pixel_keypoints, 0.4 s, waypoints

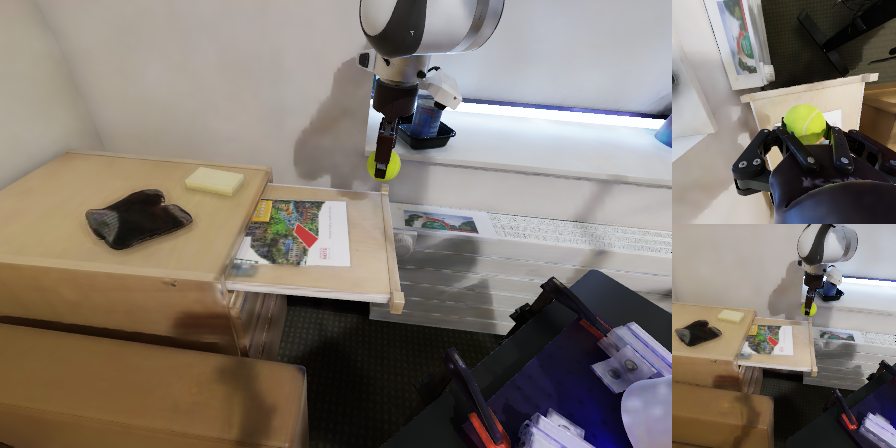R 94 -116 620, -7 78 63, -24 60 -76, 60. Camera 407, 6 -77 -64

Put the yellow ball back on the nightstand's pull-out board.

R537382567530453535528467588
